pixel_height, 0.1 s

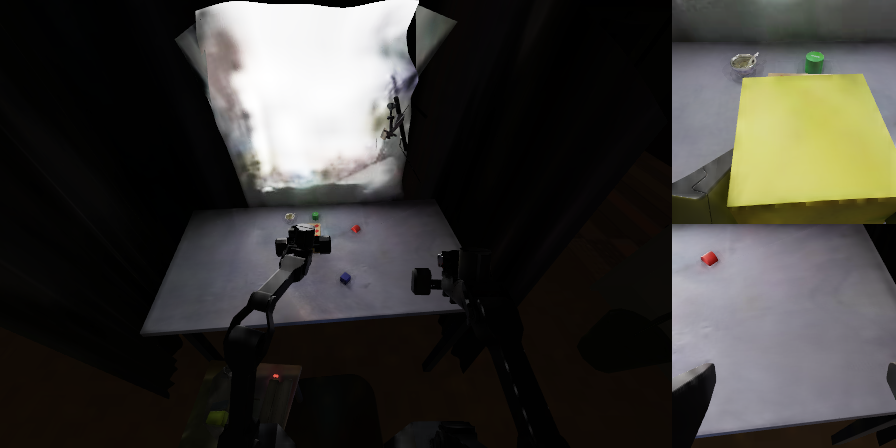R 287 599 405, 2 63 78, 100 0 -2, 86. L -108 736 645, -7 49 87, 100 0 8, 50. Camera 877, 1 71 70, 100 -1 0

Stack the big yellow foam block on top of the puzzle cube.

R440274278 L306227155500507500487
